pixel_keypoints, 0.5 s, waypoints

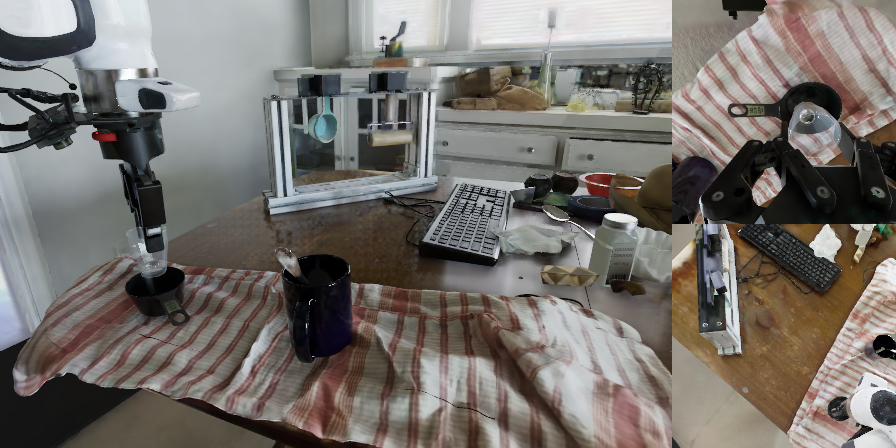R -256 20 564, 1 94 35, -56 -29 77, 51. Camera 337, -3 -93 -37

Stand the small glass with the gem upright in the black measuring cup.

R293393511315526542310516486
